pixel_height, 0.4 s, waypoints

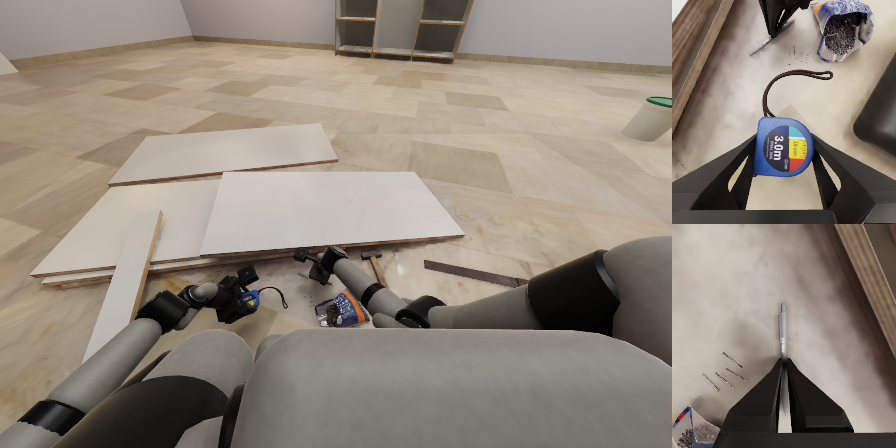R -64 719 418, -34 93 13, 34 0 94, 7. L -245 618 277, 42 87 27, 53 0 -85, 60. Base. Camera 738, 1 72 69, 100 -2 0

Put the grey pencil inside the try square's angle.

R317271053502499501497 L249302120500500500459 B500500500
